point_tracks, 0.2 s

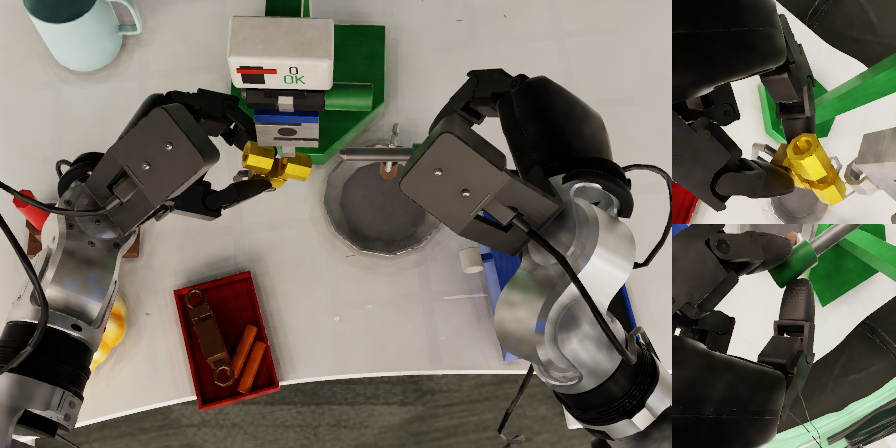R 82 -53 632, -59 10 80, 6 -98 17, 16, tips 4 72 129, 2 96 125, -44 44 62. L -61 -42 674, 82 25 52, -6 93 -36, 17, tips 17 -70 128, 17 -90 131, -33 -36 59. Camera 777, 0 -35 -94
0: (575.1, 121.4, 0.536)
1: (443.7, 176.3, 0.629)
2: (445.6, 130.2, 0.635)
3: (0.004, 0.072, 0.129)
4: (0.002, 0.096, 0.125)
5: (-0.044, 0.044, 0.062)
10: (117.6, 124.3, 0.612)
11: (258.3, 192.1, 0.668)
12: (262.3, 150.1, 0.681)
13: (0.017, -0.070, 0.128)
14: (0.017, -0.090, 0.131)
15: (-0.033, -0.036, 0.059)

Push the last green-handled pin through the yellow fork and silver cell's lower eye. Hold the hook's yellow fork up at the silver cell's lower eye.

0: (575.0, 121.6, 0.536)
1: (444.1, 166.1, 0.630)
2: (445.2, 140.2, 0.634)
10: (114.6, 120.4, 0.609)
11: (257.6, 178.6, 0.667)
12: (259.9, 155.8, 0.674)
